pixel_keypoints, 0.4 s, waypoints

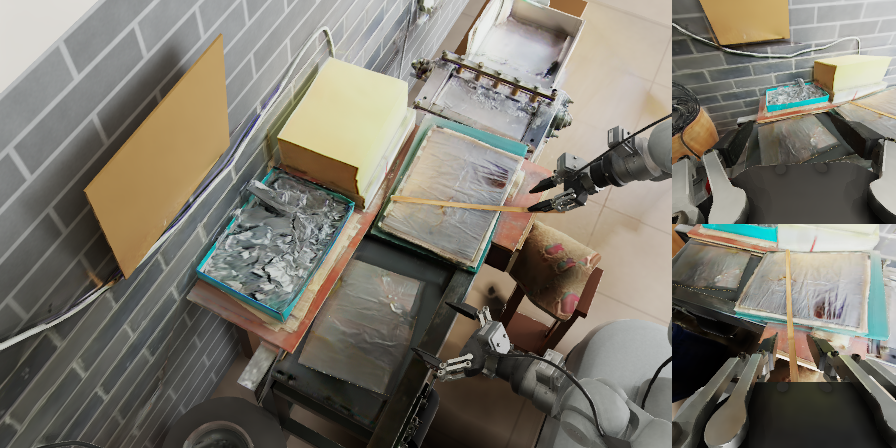R 402 -49 1405, -63 29 72, 19 -85 50, 43. L 157 173 1183, -77 -34 54, 60 -67 43, 100. Camera 1301, 0 -51 -86

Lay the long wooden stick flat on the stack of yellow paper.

R725449530676496529677461527
